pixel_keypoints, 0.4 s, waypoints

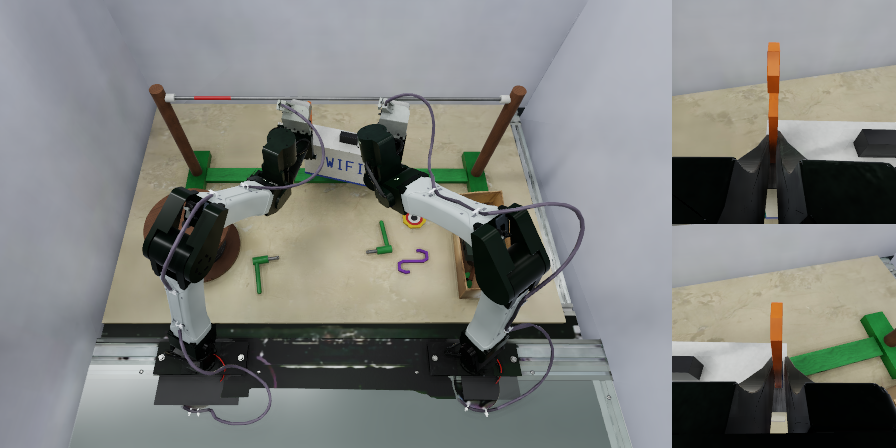R 129 -195 972, 25 -69 68, 97 21 -15, 6. L -66 -233 1006, 27 -80 53, 96 23 -15, 6. Camera 957, 1 -48 -88

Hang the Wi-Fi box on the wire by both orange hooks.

R547416484551364478559366479 L458400481476344475469342474
